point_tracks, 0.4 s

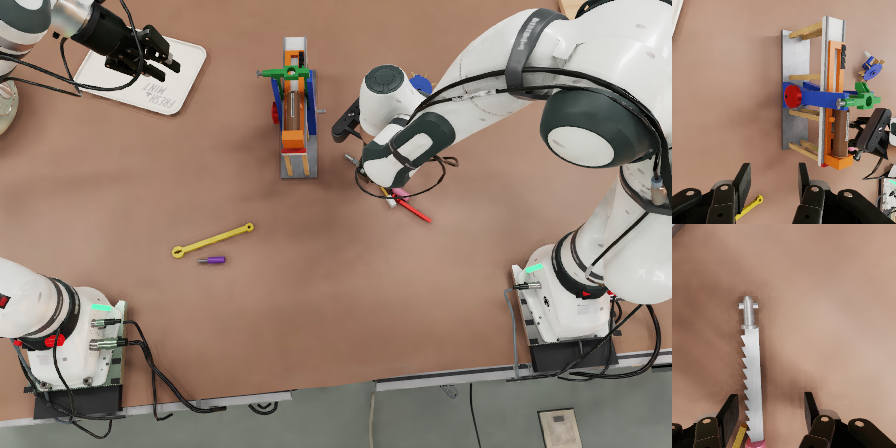R 102 -131 1185, 4 35 94, 62 -74 25, 59. L -330 -299 959, 58 27 77, 82 -20 -54, 44. Camera 1088, -1 -33 -94
0: (380.3, 145.1, 1.073)
1: (368.2, 181.4, 1.176)
2: (387.8, 158.2, 1.195)
10: (110.3, 36.5, 0.866)
11: (177.9, 65.0, 0.942)
12: (157.4, 77.1, 0.976)

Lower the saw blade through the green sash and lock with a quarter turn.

0: (379.8, 144.6, 1.072)
1: (367.7, 181.0, 1.175)
2: (387.2, 157.9, 1.194)
10: (110.3, 36.5, 0.866)
11: (177.9, 64.9, 0.941)
12: (157.4, 77.1, 0.976)
